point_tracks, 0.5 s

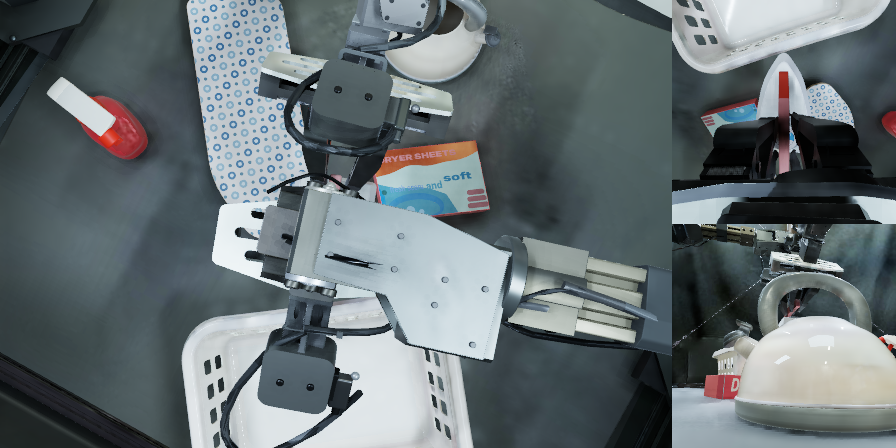R -2 -27 564, -20 84 51, 97 23 0, 11. L -9 17 556, -1 7 100, -99 -15 0, 10. Camera 759, 0 -7 -100
0: (364.5, 60.3, 0.503)
1: (316.9, 188.9, 0.564)
2: (351.3, 197.0, 0.564)
10: (325.0, 236.7, 0.437)
11: (308.8, 241.7, 0.556)
12: (343.0, 246.8, 0.556)

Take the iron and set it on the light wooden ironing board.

0: (363.6, 60.3, 0.501)
1: (321.4, 190.5, 0.562)
2: (343.7, 196.0, 0.562)
10: (325.3, 237.7, 0.437)
11: (292.6, 240.0, 0.556)
12: (361.4, 250.3, 0.556)
